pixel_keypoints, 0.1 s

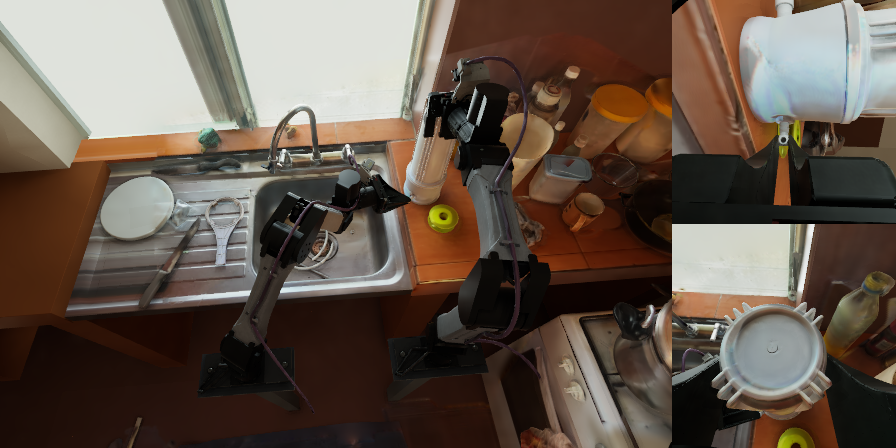R 250 -255 827, -12 -70 71, 99 -13 4, 82. L 200 -72 1034, 93 -25 26, 15 -41 -90, 9. Camera 1085, -2 -52 -86

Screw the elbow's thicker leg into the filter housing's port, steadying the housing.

R624389524591354529616350528 L532476498570460504568464497
